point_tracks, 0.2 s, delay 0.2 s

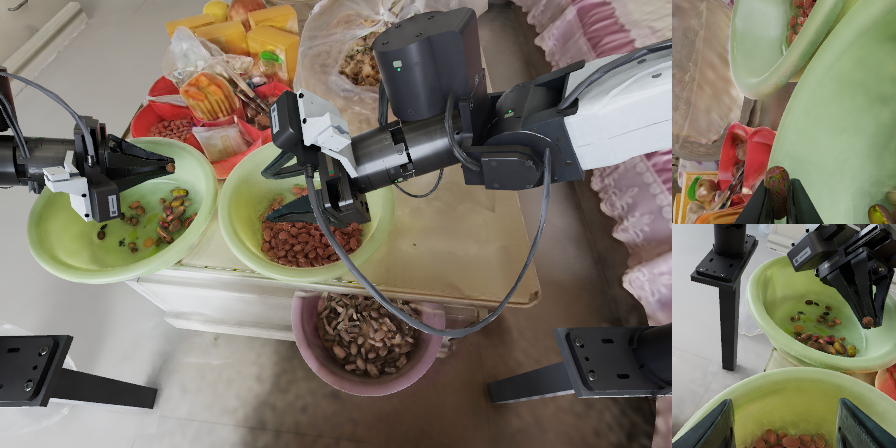R -63 -33 354, -92 27 28, -17 -92 34, 50. L -236 -80 450, 86 -6 50, -22 86 47, 10. Camera 437, 1 -53 -85
0: (384.4, 156.6, 0.320)
1: (280.8, 223.6, 0.342)
2: (273.6, 165.5, 0.365)
10: (48.5, 162.0, 0.389)
11: (163.2, 175.5, 0.457)
12: (162.6, 154.8, 0.443)

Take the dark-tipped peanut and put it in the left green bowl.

0: (420.9, 206.5, 0.294)
1: (319.0, 267.8, 0.348)
2: (310.5, 204.5, 0.363)
10: (50.6, 176.0, 0.392)
11: (160.2, 200.5, 0.471)
12: (163.9, 181.3, 0.463)
